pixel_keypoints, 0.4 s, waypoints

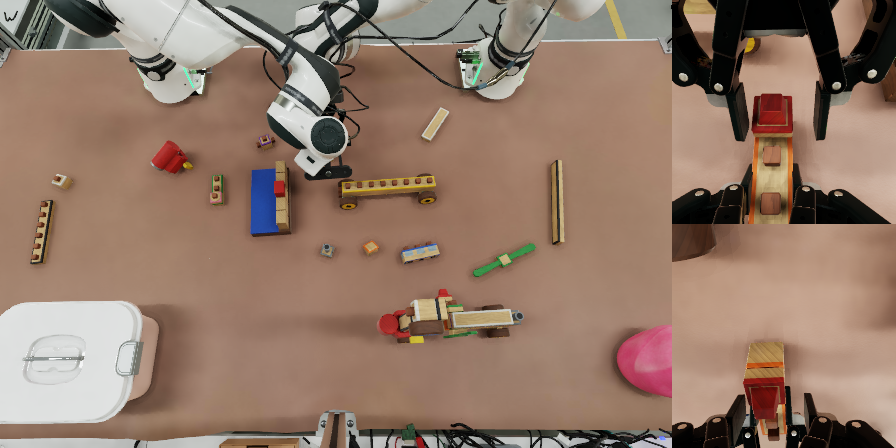R -34 -234 1026, -5 -18 98, -99 10 -3, 53. L -31 -255 1071, 10 82 57, -99 11 0, 32. Camera 933, -2 -35 -94

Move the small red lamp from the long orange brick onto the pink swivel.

R491384506505385505477390506 L486320507488378512493377512
